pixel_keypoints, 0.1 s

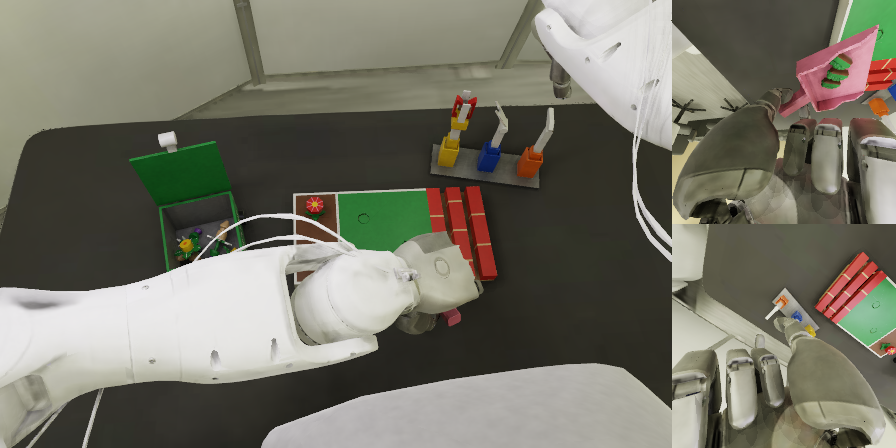R 320 -200 703, 47 49 74, -20 87 -45, 27, tips -49 -72 197, -46 -106 197, -28 -73 100, -8 -77 94, 10 -85 84. L 139 104 657, 16 32 93, 74 -67 10, 19, tips -47 79 192, -46 106 190, -28 77 99, -7 79 94, 11 86 83. Camera 766, 0 -45 -89

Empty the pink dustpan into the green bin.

R716183500729265501729307498i500500500l500500500 L599585498602606498591622500t500500500i500500500
